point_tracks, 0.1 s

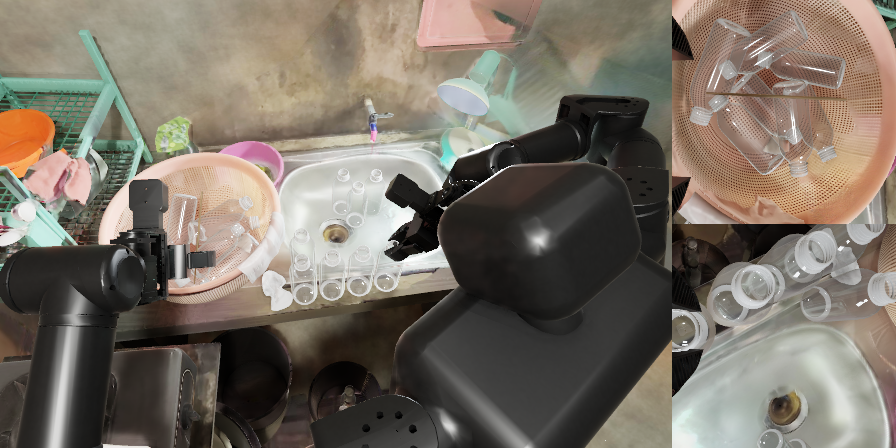R 127 52 962, -45 37 81, 36 -76 55, 28. L -280 65 808, -5 4 100, 100 -4 5, 80. Camera 972, 2 -58 -81
0: (427.3, 227.9, 0.865)
1: (390.3, 256.1, 0.949)
2: (396.5, 239.2, 0.975)
10: (162.9, 262.3, 0.689)
11: (212.5, 257.7, 0.811)
12: (157.6, 260.1, 0.806)

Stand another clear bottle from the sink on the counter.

0: (427.2, 228.5, 0.865)
1: (389.3, 259.4, 0.945)
2: (397.4, 237.2, 0.979)
10: (162.9, 262.2, 0.688)
11: (212.3, 257.7, 0.811)
12: (157.7, 260.0, 0.805)
